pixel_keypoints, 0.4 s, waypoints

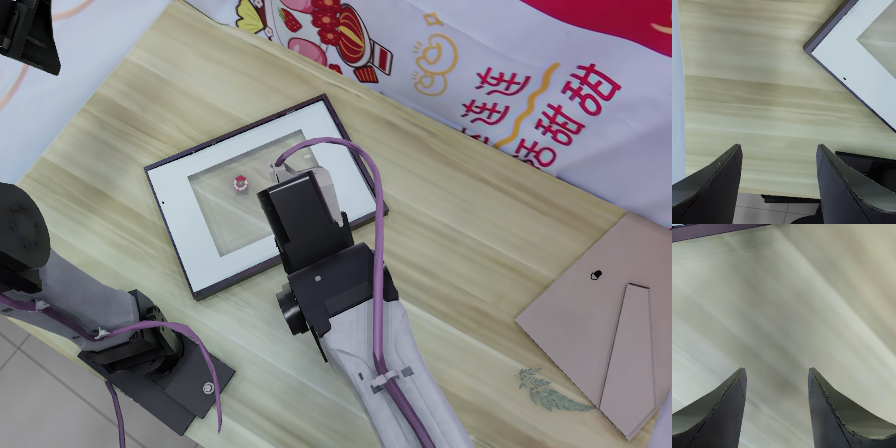R -13 75 619, -8 -6 99, 96 -27 6, 35. L -325 -184 513, 15 -2 99, 92 37 -14, 42. Camera 699, 0 -31 -95

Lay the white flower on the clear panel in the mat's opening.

R593786436545749447590728451 L114173499227261499176231500
